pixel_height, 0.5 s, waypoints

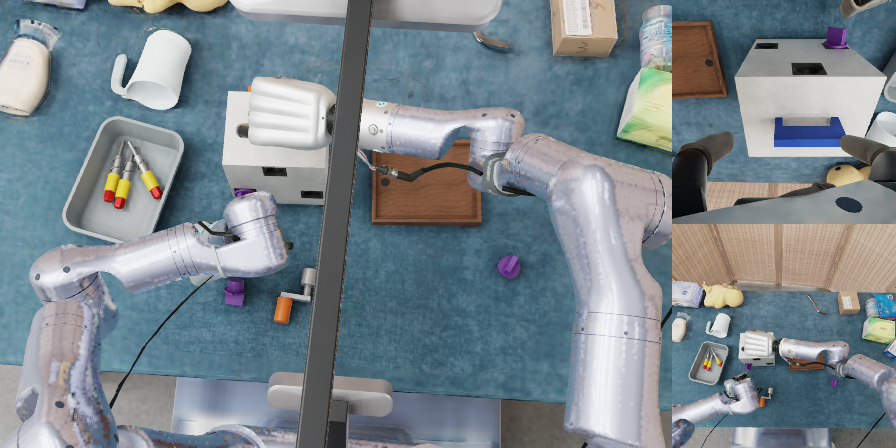R -59 1001 448, 1 96 29, -100 0 4, 84, tips 0 83 131, -9 156 141, -17 88 82, -34 80 76, -54 84 76. L -142 1154 373, 45 59 67, -73 67 -9, 15, tips -10 103 115, 7 117 145, 12 80 78, 30 77 73, 48 81 67. Camera 1221, 0 95 30, 100 0 0

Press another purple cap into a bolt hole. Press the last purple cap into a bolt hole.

R338150208493508502493t500500500i500498500 L232229073492485484510t500500501i500501500
